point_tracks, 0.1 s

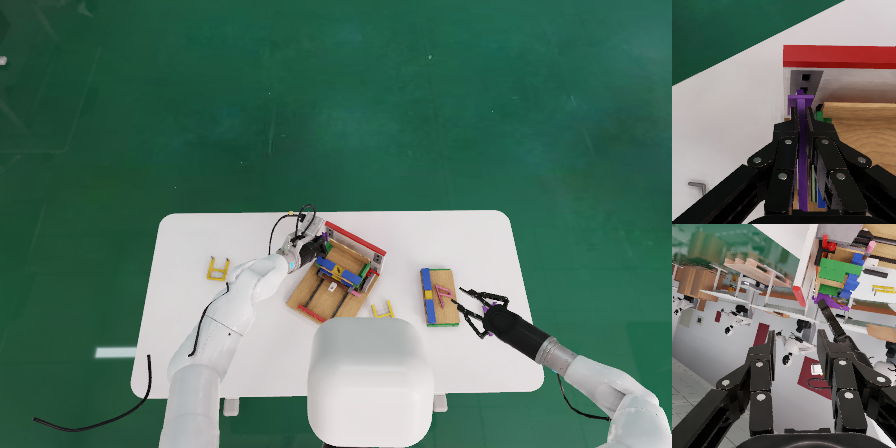R 320 188 1196, -63 -40 66, -61 79 -11, 33. L -44 46 1380, 33 -19 93, 87 44 -22, 6. Camera 1393, 1 -47 -88
0: (500.0, 322.0, 1.116)
1: (465.6, 288.7, 1.198)
2: (453.8, 305.0, 1.193)
10: (305.7, 248.9, 1.269)
11: (325.0, 241.3, 1.377)
12: (317.5, 237.4, 1.383)

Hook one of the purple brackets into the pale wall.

10: (307.3, 248.0, 1.267)
11: (325.8, 240.8, 1.377)
12: (320.0, 237.7, 1.381)
